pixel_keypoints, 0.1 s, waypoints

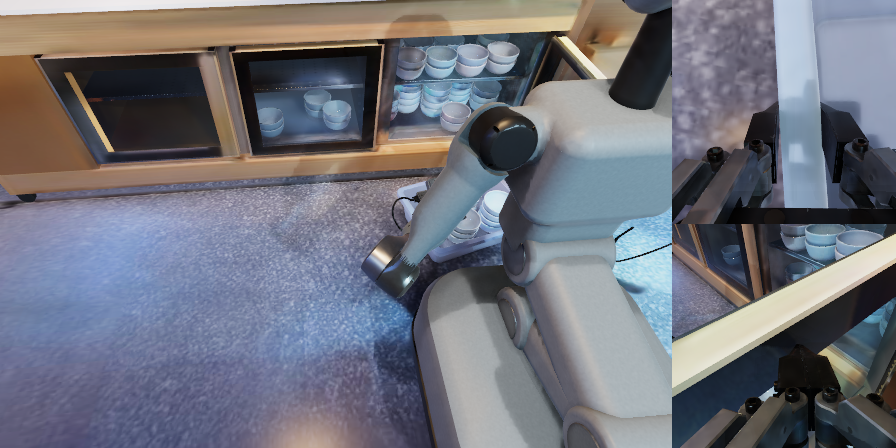R 756 -361 1101, -76 -13 64, 55 -64 53, 0. L 285 -11 1418, -13 18 97, 96 -23 18, 23. Camera 1198, 0 -64 -77

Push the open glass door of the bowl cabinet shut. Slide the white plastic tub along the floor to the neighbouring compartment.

R808299500754307500755302500 L576484501568493500560496501
